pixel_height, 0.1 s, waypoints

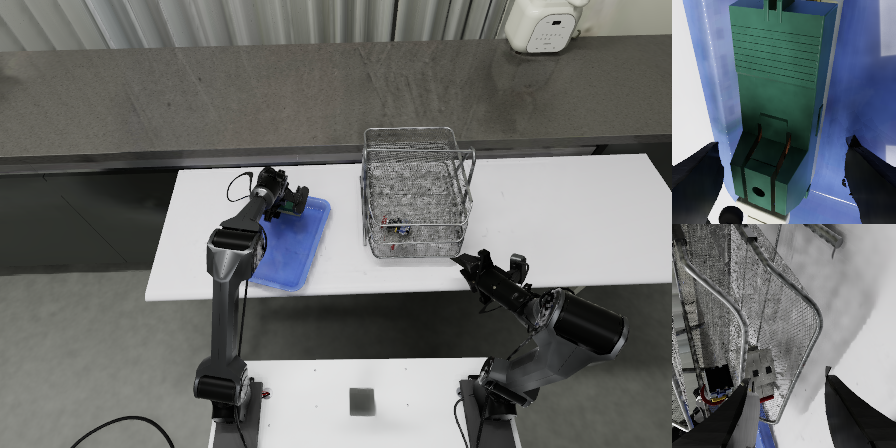R 309 857 460, -43 44 79, 20 90 -39, 36. L -202 914 709, -14 90 41, -25 37 -89, 67. Camera 956, -2 83 56, 100 2 0

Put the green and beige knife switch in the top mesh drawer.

R464264099500500500499 L276201038501500500499
